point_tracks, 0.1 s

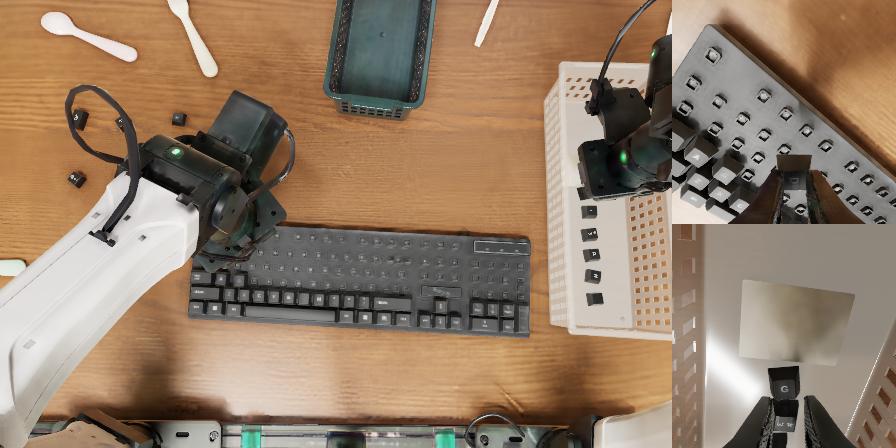R 334 -53 693, 4 17 98, 99 -13 -1, 16. L -107 11 658, 3 16 99, 79 -61 7, 13. Camera 719, -2 -21 -98
0: (647.9, 154.6, 0.575)
1: (583.9, 184.2, 0.694)
2: (612.2, 180.4, 0.693)
10: (224.3, 215.6, 0.540)
11: (258.7, 224.5, 0.660)
12: (236.9, 241.3, 0.657)

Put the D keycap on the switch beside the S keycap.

0: (648.1, 154.6, 0.575)
1: (583.8, 184.3, 0.694)
2: (612.7, 180.3, 0.693)
10: (225.4, 250.2, 0.541)
11: (253.5, 248.5, 0.661)
12: (245.3, 270.0, 0.658)
